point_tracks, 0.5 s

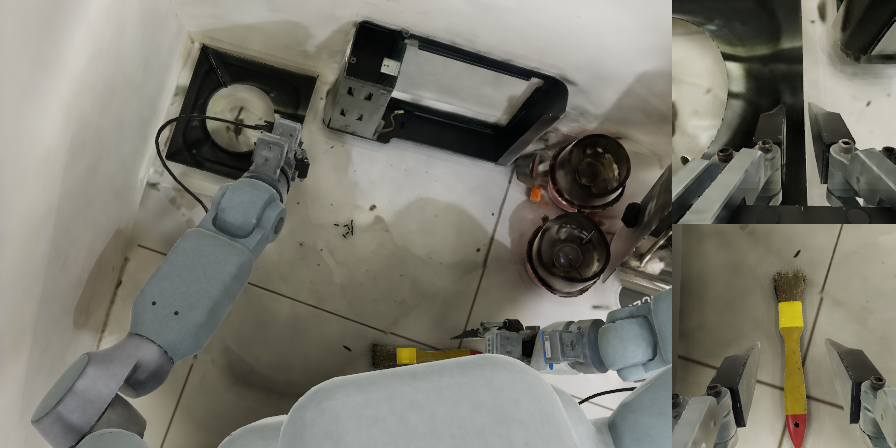R 189 202 1354, -71 14 69, -1 -98 19, 44. L -70 -142 1468, 18 -43 88, 96 28 -5, 15. Camera 1459, 0 -19 -98
0: (523.1, 350.3, 1.271)
1: (457.9, 374.0, 1.348)
2: (456.4, 332.8, 1.360)
10: (278.1, 166.7, 1.362)
11: (304.5, 142.9, 1.467)
12: (284.9, 137.2, 1.469)

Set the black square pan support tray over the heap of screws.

0: (523.1, 350.2, 1.271)
1: (457.9, 373.9, 1.348)
2: (456.4, 332.7, 1.360)
10: (270.3, 205.6, 1.350)
11: (293.5, 177.7, 1.456)
12: (282.2, 174.3, 1.457)
